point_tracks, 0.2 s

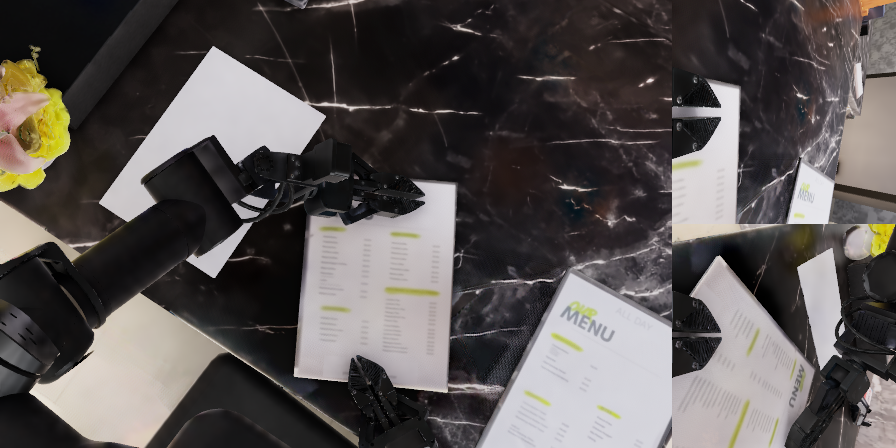R 34 199 1132, -41 -67 62, 88 -46 8, 3. L 111 -36 1184, 89 13 44, -4 98 -20, 8. Camera 1172, 0 -21 -98
0: (400.0, 441.1, 1.058)
1: (353.1, 372.3, 1.131)
2: (367.7, 364.4, 1.133)
10: (338.9, 186.9, 1.131)
11: (412.4, 208.7, 1.181)
12: (412.8, 189.9, 1.186)

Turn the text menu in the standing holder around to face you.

0: (381.8, 438.5, 1.062)
1: (337.1, 369.9, 1.136)
2: (352.7, 362.1, 1.138)
10: (352.1, 199.9, 1.133)
11: (424.6, 221.0, 1.184)
12: (424.7, 202.2, 1.190)
